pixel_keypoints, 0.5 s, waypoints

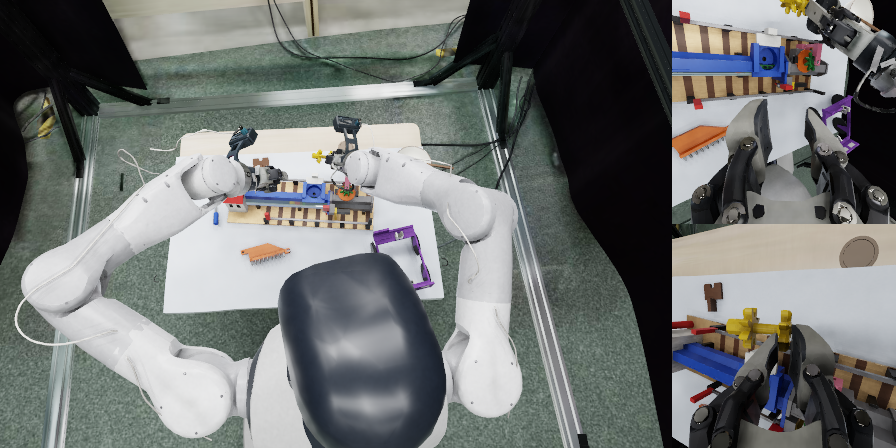R -9 -189 1245, -38 -26 89, 91 4 41, 9. L -139 -115 1085, 51 -10 86, 83 -22 -52, 30. Camera 1235, 0 -34 -94

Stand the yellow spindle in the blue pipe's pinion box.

R527432465497417456503419457 L441412514484413500468425509
